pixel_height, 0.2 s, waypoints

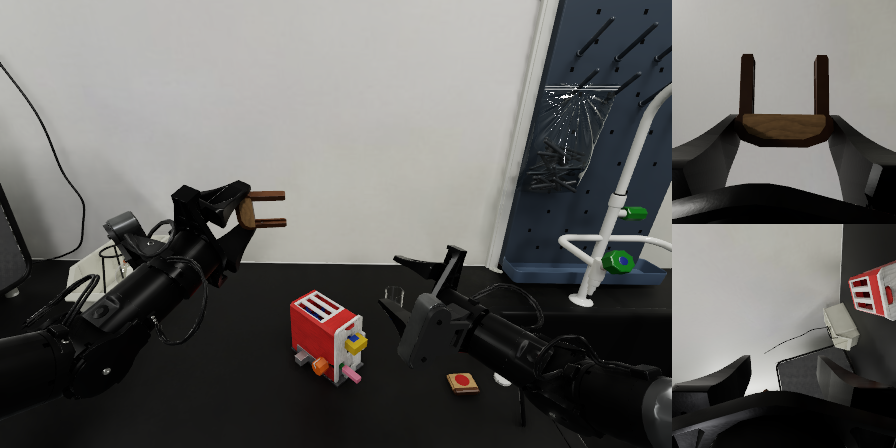R 89 262 398, -64 -5 77, -30 93 -19, 64. L -125 150 402, 40 -37 84, -7 90 43, 67. Camera 531, 0 39 92, 100 0 0

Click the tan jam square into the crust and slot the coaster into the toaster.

R408296244482509512499 L242210380500500500459
